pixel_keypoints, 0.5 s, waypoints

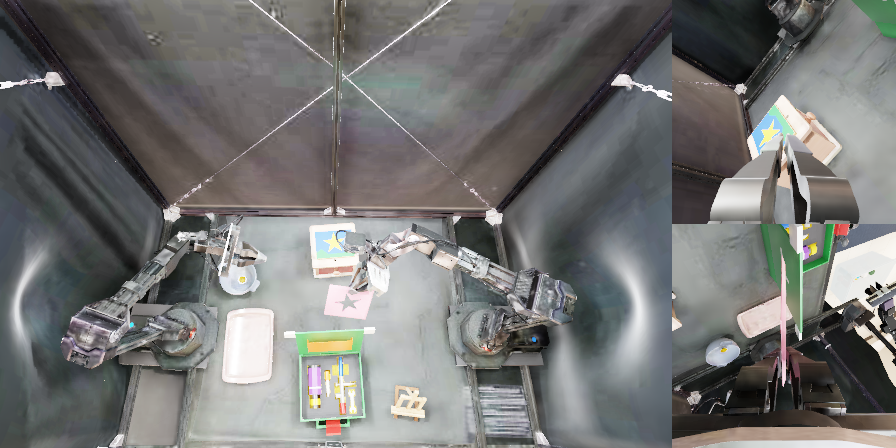R 39 163 941, -64 61 47, -4 59 -81, 3. L -206 97 1063, 93 19 30, -30 88 36, 0. Camera 1248, 2 -43 -90

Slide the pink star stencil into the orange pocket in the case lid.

R541614394504633416504643426 L384541500
